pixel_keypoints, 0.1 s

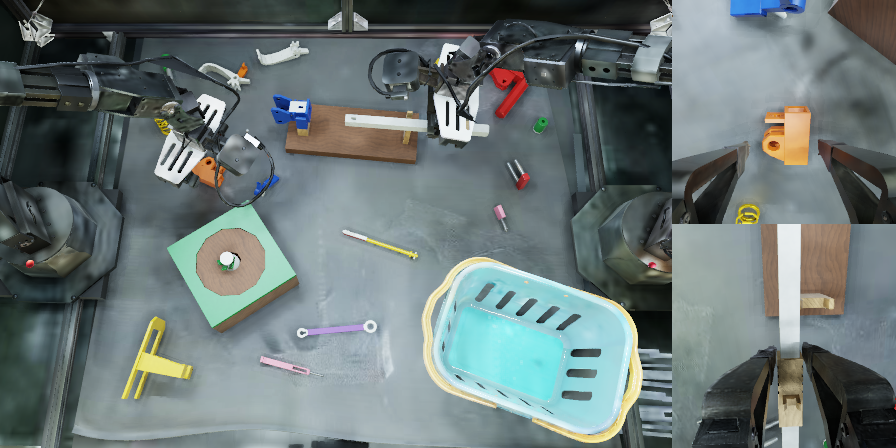R 152 -156 853, -23 28 93, 10 -95 31, 18. L -223 -101 916, 3 33 94, -42 86 -29, 61. Camera 862, -2 -32 -95

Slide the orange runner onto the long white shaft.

R629295500594363503595346497 L350364512358446510382385512
